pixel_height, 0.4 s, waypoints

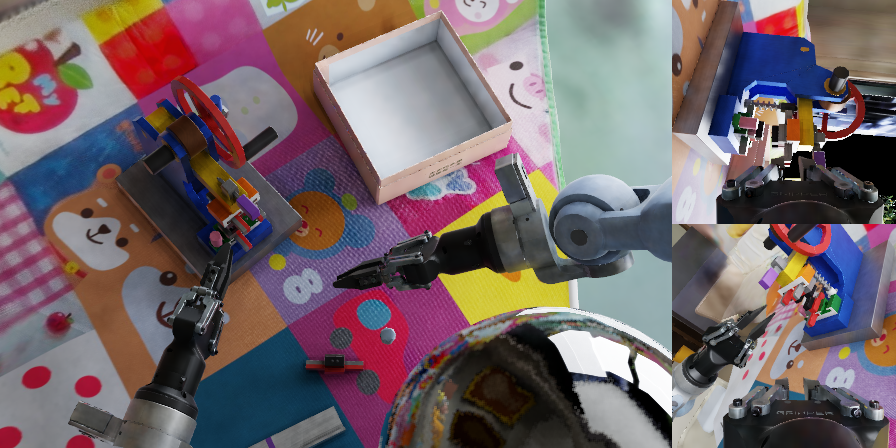R 9 1023 358, -92 38 -11, 22 72 66, 17. L -126 989 377, 30 4 95, -7 -100 6, 17. Camera 1113, 0 92 39, 100 0 0

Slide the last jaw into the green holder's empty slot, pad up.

R376329061541480482499 L226254124500500500499
